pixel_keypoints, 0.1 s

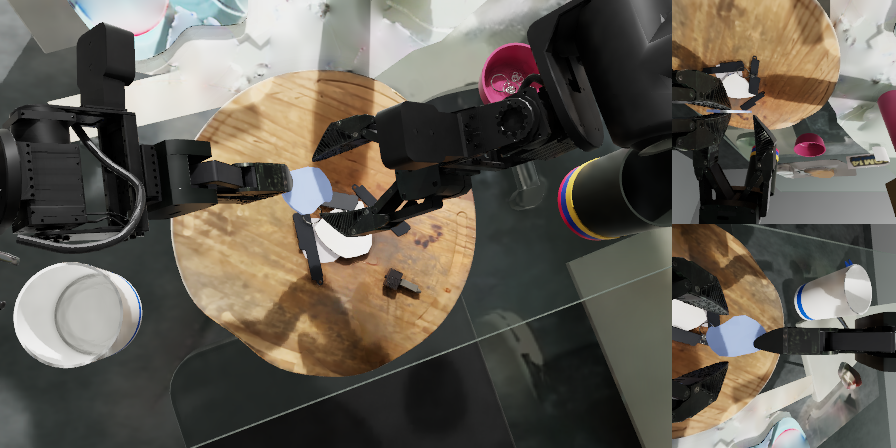R -15 -40 749, -74 17 65, -14 -99 10, 57. L -53 -40 717, 66 -2 75, 74 -17 -65, 3. Camera 867, 15 -12 -98

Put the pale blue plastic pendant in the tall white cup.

R580405495494497496484390496 L351436497453438499440444495
